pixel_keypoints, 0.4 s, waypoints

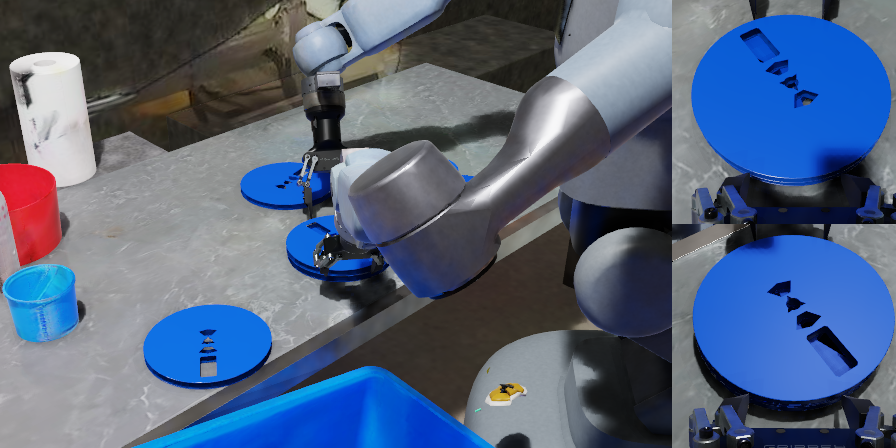R -5 -14 1477, 7 99 -9, -99 6 -12, 71. L 20 74 1326, -8 42 91, 99 -6 11, 71. Camera 742, 0 -87 -50

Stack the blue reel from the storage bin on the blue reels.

R489377490528476490458483488 L512529491544572492466579491
